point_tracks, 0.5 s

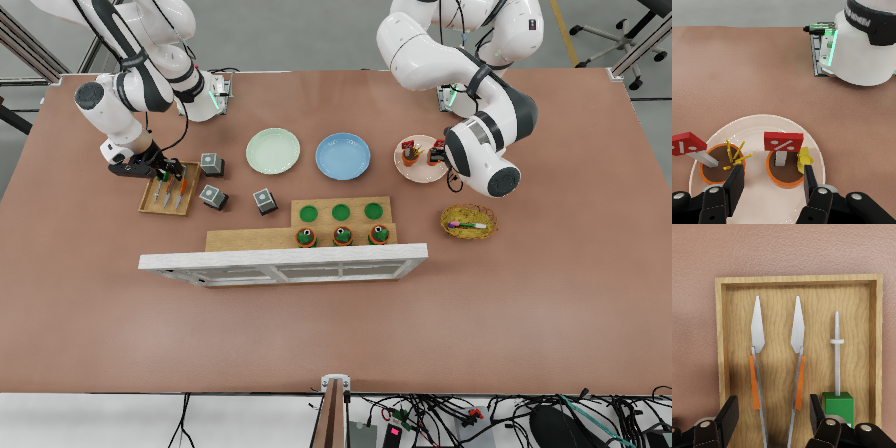R -571 -162 991, 1 41 91, -100 -8 5, 62. L 343 -232 914, -1 -42 91, 100 -2 0, 54. Camera 935, -2 -33 -94
0: (149.5, 155.3, 0.882)
1: (182.1, 177.8, 0.989)
2: (159.0, 176.2, 0.993)
10: (458.7, 159.3, 0.805)
11: (455.5, 150.9, 0.914)
12: (432.3, 151.4, 0.914)

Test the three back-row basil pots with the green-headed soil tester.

0: (149.5, 155.3, 0.882)
1: (182.1, 177.9, 0.989)
2: (159.0, 176.2, 0.993)
10: (459.4, 158.2, 0.799)
11: (456.5, 149.3, 0.906)
12: (433.0, 149.6, 0.907)
